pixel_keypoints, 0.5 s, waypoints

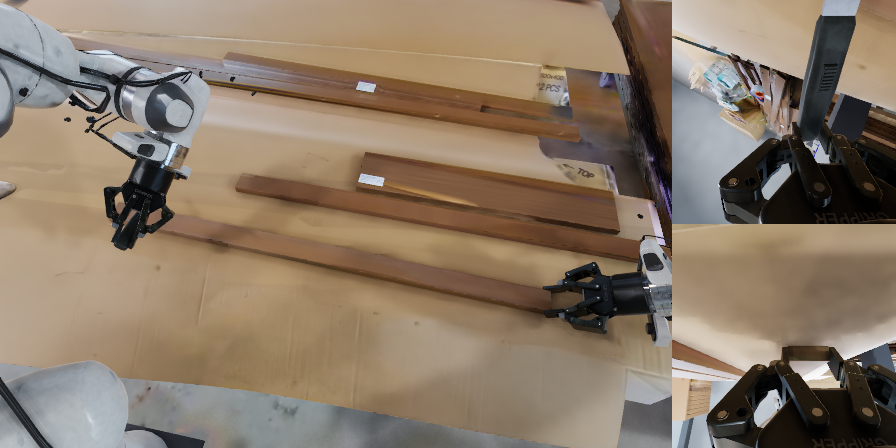R 426 155 857, -74 22 64, -24 80 -55, 49. L -417 30 849, -43 90 6, 87 39 29, 27. Camera 812, -1 -58 -82

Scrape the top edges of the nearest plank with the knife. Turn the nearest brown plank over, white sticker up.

R781608503711608489711627515 L314442497293527494283521503
